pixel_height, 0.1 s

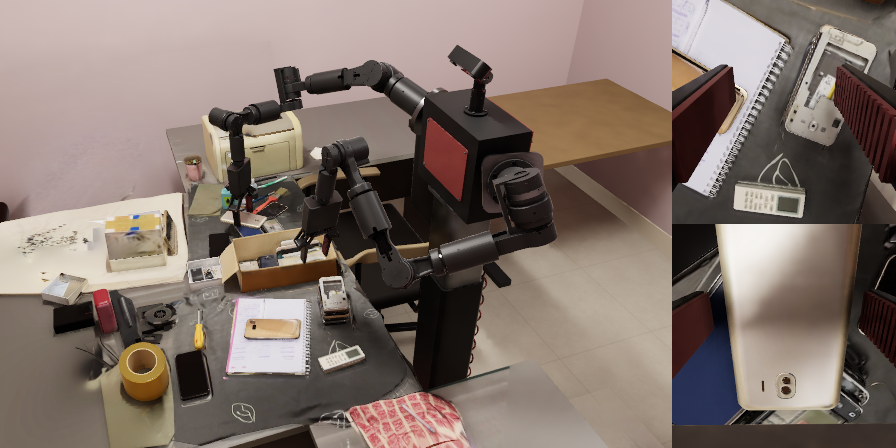R -319 1218 1814, -1 100 0, 34 1 94, 84. L -61 1066 1406, -13 97 20, 87 1 49, 59. Camera 1282, 0 56 83, 100 0 0

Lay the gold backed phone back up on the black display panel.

R244219061500500500501 L314255216500500500501
